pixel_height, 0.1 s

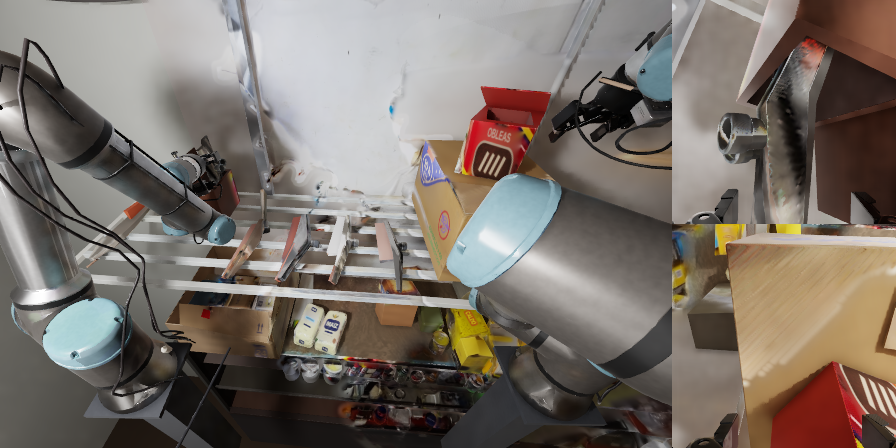R 538 265 610, 3 88 48, -100 2 3, 88. L -468 444 875, -19 30 94, -94 22 -26, 81. Camera 679, -1 65 76, 100 1 0

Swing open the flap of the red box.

L201159241500500500506
